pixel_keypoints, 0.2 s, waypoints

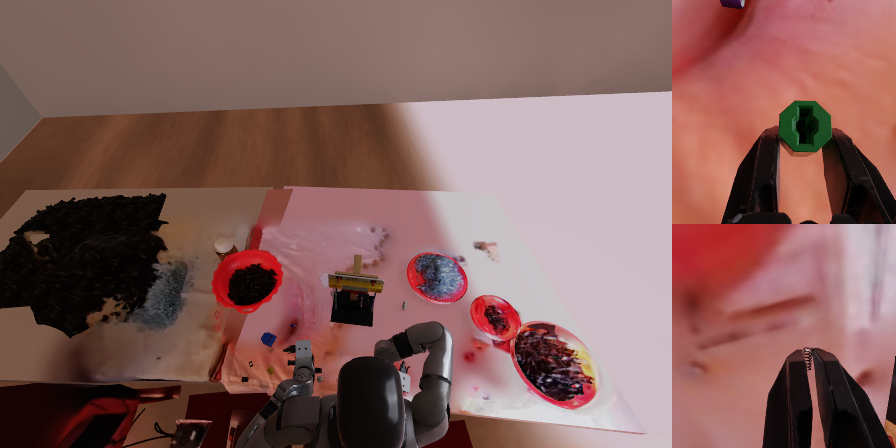R 124 503 972, 0 65 76, -20 74 -64, 5. L -98 431 1025, -2 -7 100, 100 -2 2, 21. Camera 1077, 1 -65 -76

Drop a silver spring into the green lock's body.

R544725500540736497539745503 L467726498476695498466696499
